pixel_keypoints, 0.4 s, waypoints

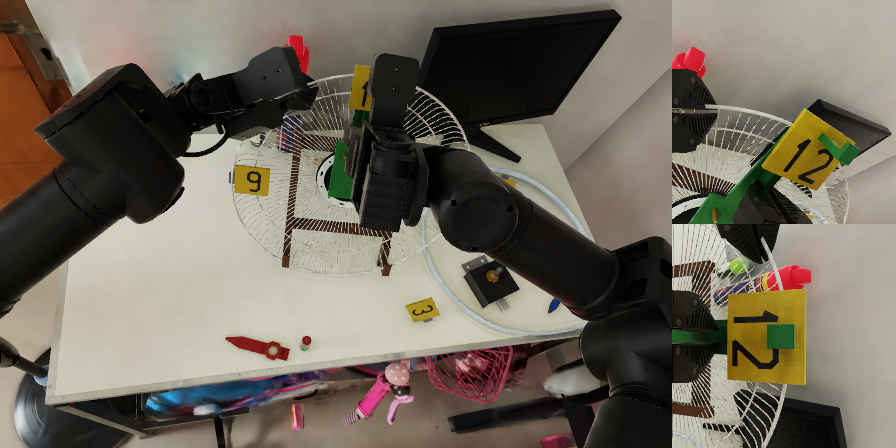R 44 -142 718, -7 -39 92, 99 10 12, 10. L -45 -205 707, 46 -37 81, 34 91 22, 3. Camera 893, 14 -46 -87

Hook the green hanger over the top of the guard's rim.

R538391540521363535534365533 L424319504472311504468293505
